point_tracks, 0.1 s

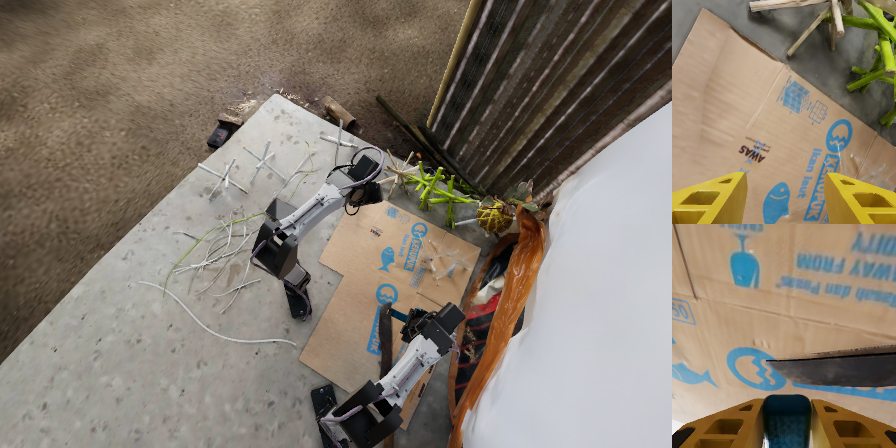R 225 296 1006, -8 6 99, -43 90 -9, 21. L 112 -86 1072, 40 7 91, 91 -18 -38, 39. Camera 1137, 0 -40 -92
0: (423.4, 331.5, 0.887)
1: (412.5, 314.7, 1.008)
2: (407.0, 327.3, 1.005)
10: (357.9, 191.6, 0.962)
11: (379.2, 195.6, 1.060)
12: (361.9, 199.5, 1.083)

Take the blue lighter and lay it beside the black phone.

0: (427.6, 330.0, 0.859)
1: (415.3, 310.4, 0.978)
2: (413.3, 316.7, 0.979)
10: (356.4, 202.7, 0.946)
11: (382.1, 209.7, 1.034)
12: (365.1, 211.2, 1.063)
